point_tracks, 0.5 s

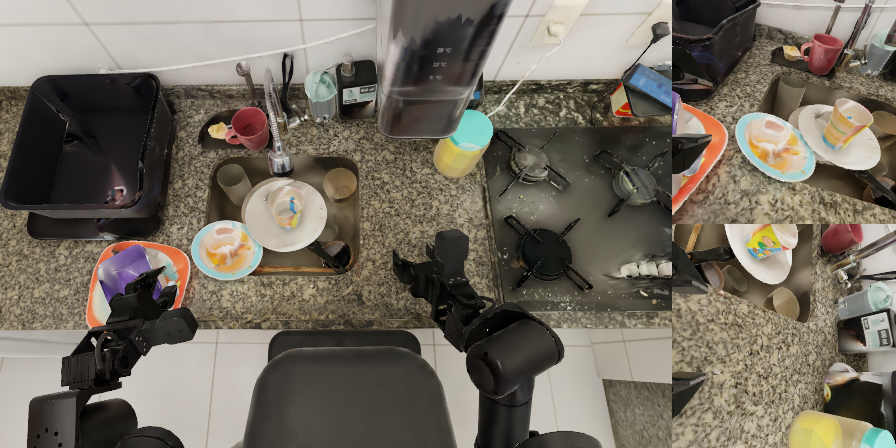R 158 60 838, -24 -45 86, 97 -14 20, 68. L -338 111 782, 8 -47 88, 27 86 44, 40. Camera 1048, -2 -33 -94
0: (438.1, 285.9, 0.735)
1: (391.8, 255.8, 0.829)
2: (431.0, 249.3, 0.847)
10: (130.8, 323.1, 0.677)
11: (170.3, 292.7, 0.795)
12: (156.1, 268.2, 0.769)

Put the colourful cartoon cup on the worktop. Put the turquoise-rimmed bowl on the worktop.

0: (361.1, 237.1, 0.776)
1: (332.1, 220.9, 0.880)
2: (356.3, 219.4, 0.893)
10: (179.7, 326.7, 0.765)
11: (200.0, 292.0, 0.877)
12: (202.0, 278.2, 0.856)
